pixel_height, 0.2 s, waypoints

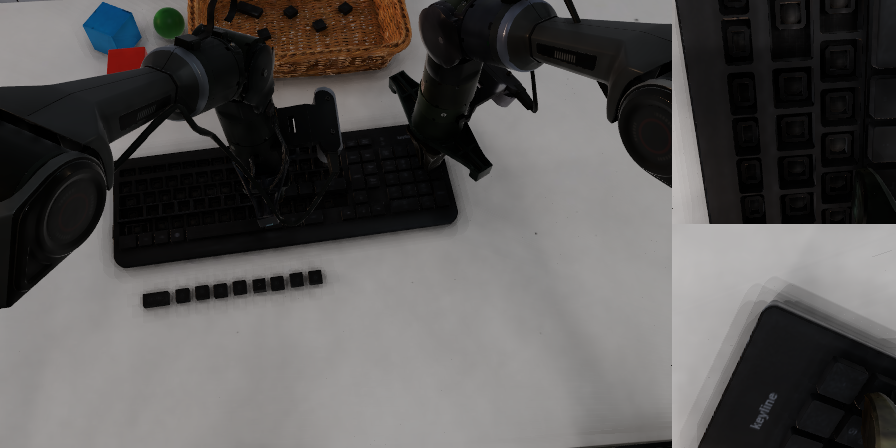R 121 650 409, 1 100 -3, 56 -3 -83, 3. L -77 647 365, 7 100 -1, 15 -2 -99, 13. Camera 684, 0 90 44, 100 0 0

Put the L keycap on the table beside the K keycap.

R428169005501500500501 L271181055500500500487
